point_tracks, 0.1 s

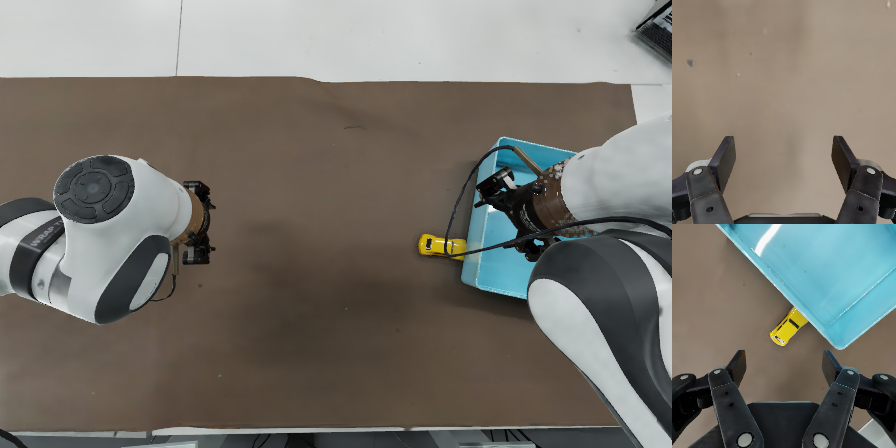R 261 -1 552, -5 15 99, 54 84 -10, 75. L -246 8 653, -6 12 99, -4 -99 11, 76. Camera 758, 2 -15 -99
0: (541.3, 209.6, 0.433)
1: (477.0, 199.7, 0.556)
2: (511.0, 248.0, 0.547)
10: (186.4, 220.5, 0.534)
11: (210.3, 204.0, 0.658)
12: (210.0, 253.0, 0.647)

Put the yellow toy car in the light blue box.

0: (496.3, 215.8, 0.494)
1: (457.3, 201.4, 0.619)
2: (470.9, 252.3, 0.606)
10: (182.2, 226.7, 0.518)
11: (210.1, 211.0, 0.644)
12: (208.3, 261.3, 0.629)
